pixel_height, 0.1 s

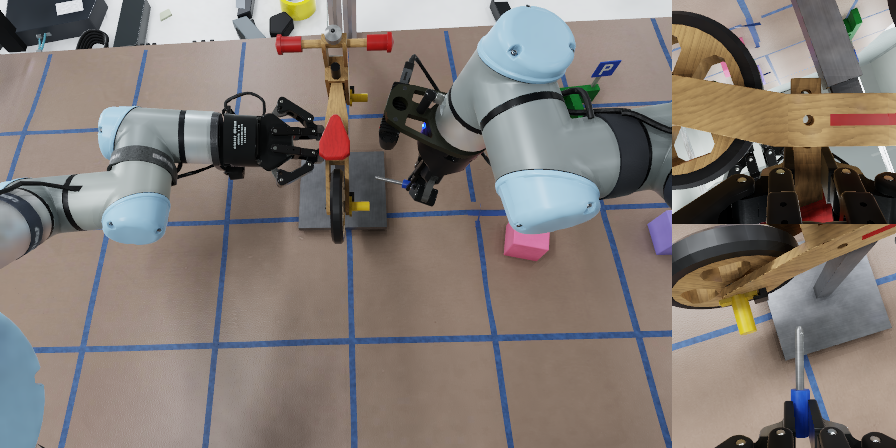R 88 608 337, -21 97 10, 29 -4 96, 12. L -36 574 388, 97 24 7, 1 -33 94, 20. Camera 801, -5 91 41, 100 6 0

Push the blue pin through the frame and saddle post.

R398148209502469502488 L333145228500500500480
